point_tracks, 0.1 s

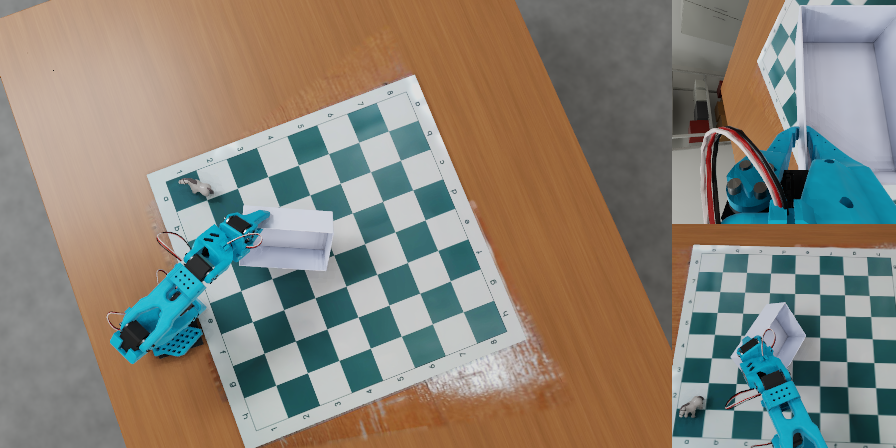R -111 -21 1381, 57 -51 64, -14 70 70, 2. Camera 1498, 0 -17 -99
0: (216.3, 250.9, 1.304)
1: (266.9, 205.7, 1.373)
2: (265.7, 215.4, 1.388)

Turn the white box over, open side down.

0: (220.8, 266.8, 1.283)
1: (279.9, 224.3, 1.343)
2: (275.9, 230.2, 1.359)
